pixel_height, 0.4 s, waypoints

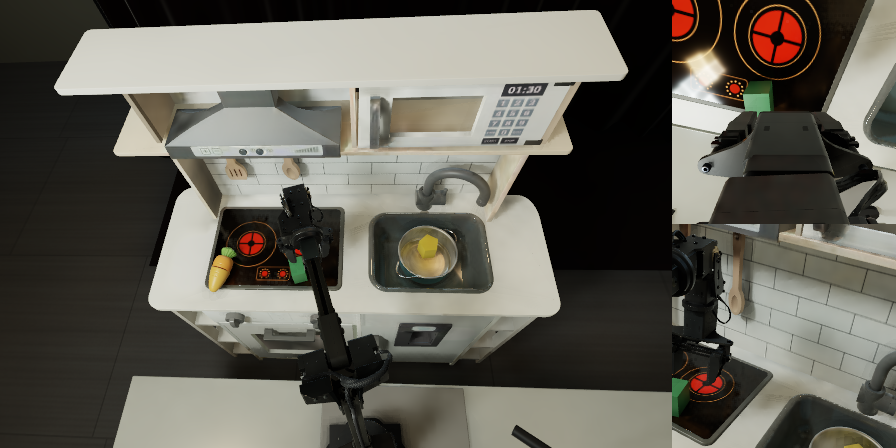R -95 656 323, 0 99 -11, 98 2 21, 47. Camera 797, -6 86 50, 100 7 0

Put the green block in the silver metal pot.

R295257130493493496500
